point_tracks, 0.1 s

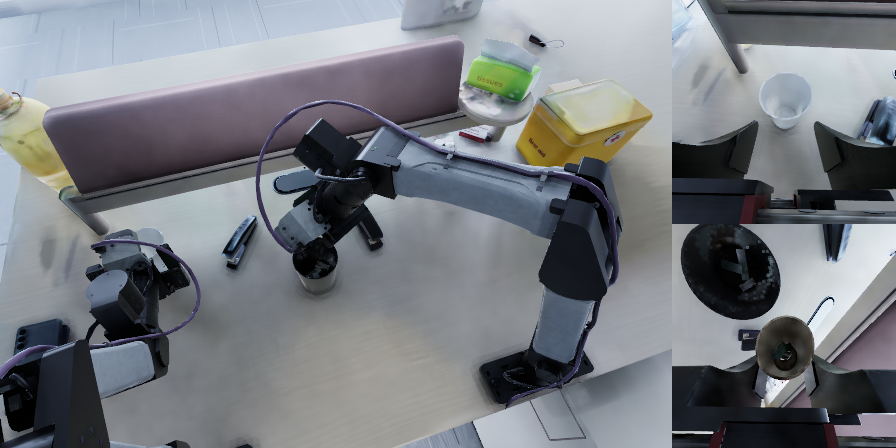R -6 -27 718, -36 32 88, -65 -76 1, 47. L -367 83 742, -34 -60 72, 93 -31 19, 86. Camera 747, 0 -52 -85
0: (358.6, 184.3, 0.613)
1: (344.1, 223.3, 0.718)
2: (321.5, 196.8, 0.719)
10: (149.2, 312.8, 0.655)
11: (177.5, 257.4, 0.752)
12: (122.6, 274.8, 0.732)

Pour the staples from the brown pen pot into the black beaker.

0: (350.9, 189.9, 0.609)
1: (351.2, 219.5, 0.723)
2: (326.3, 200.5, 0.724)
10: (137.4, 310.2, 0.608)
11: (173.5, 258.9, 0.717)
12: (115.0, 277.4, 0.696)
